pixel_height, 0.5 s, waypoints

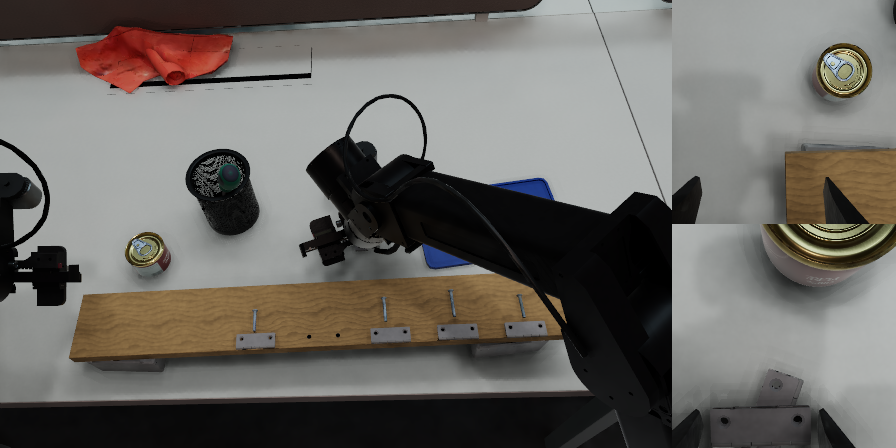R -12 676 400, -13 91 40, 94 0 33, 56. L -375 550 290, 1 86 50, 100 1 -3, 57. Camera 691, -6 85 53, 100 7 0

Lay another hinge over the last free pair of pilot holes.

R359236015500502500485 L039274140499500500501
